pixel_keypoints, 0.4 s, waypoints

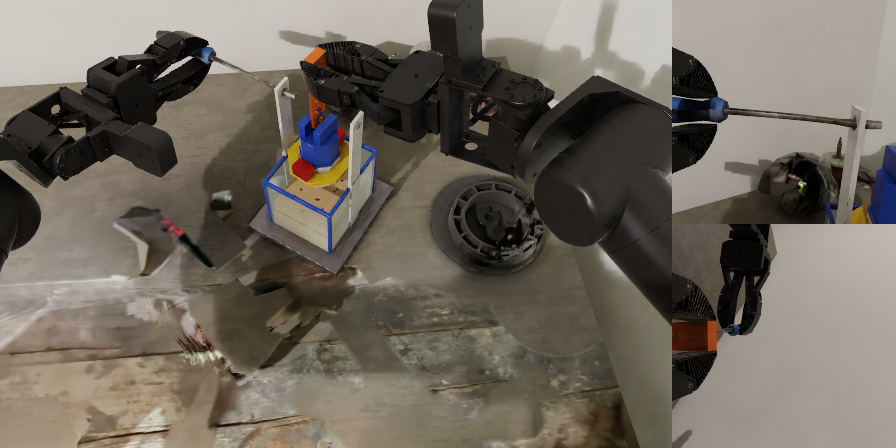R -21 -186 632, -79 -39 47, 58 -70 41, 26. L -192 -236 748, 57 -60 56, -3 67 74, 23. Camera 777, 0 -50 -86

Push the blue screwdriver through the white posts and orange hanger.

R570305500478271508488256492 L298310497366258486364239509
